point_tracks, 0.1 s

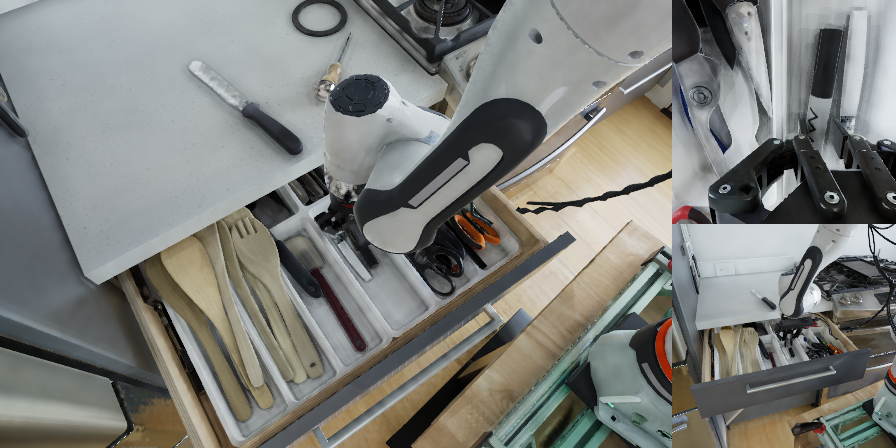R 25 6 798, -1 45 89, -84 48 -25, 27. Camera 574, 0 -45 -89
0: (352.7, 194.0, 0.691)
1: (360.3, 221.3, 0.804)
2: (339.0, 233.5, 0.792)

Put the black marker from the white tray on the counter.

0: (353.5, 194.7, 0.692)
1: (355.5, 225.2, 0.801)
2: (346.5, 230.4, 0.796)
